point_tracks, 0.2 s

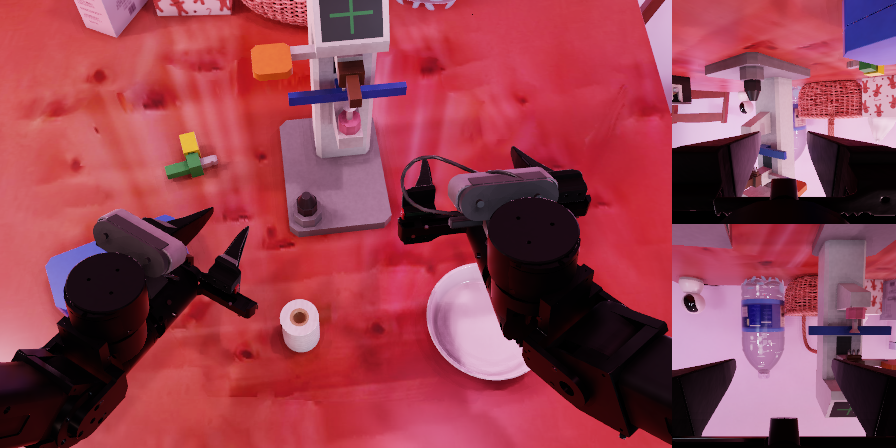R 132 -60 630, -13 -71 69, -99 12 -6, 88. L -121 3 695, 46 -61 65, -87 -45 20, 45. Camera 711, 0 -48 -88
0: (509.0, 254.3, 0.547)
1: (524.1, 156.9, 0.633)
2: (416.7, 168.9, 0.626)
10: (152.8, 302.3, 0.617)
11: (199.7, 213.3, 0.702)
12: (249.6, 239.9, 0.688)

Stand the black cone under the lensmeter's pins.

0: (496.5, 247.5, 0.550)
1: (513.1, 152.2, 0.637)
2: (406.2, 164.4, 0.630)
10: (178.7, 290.5, 0.636)
11: (229.2, 209.2, 0.721)
12: (275.3, 237.5, 0.705)
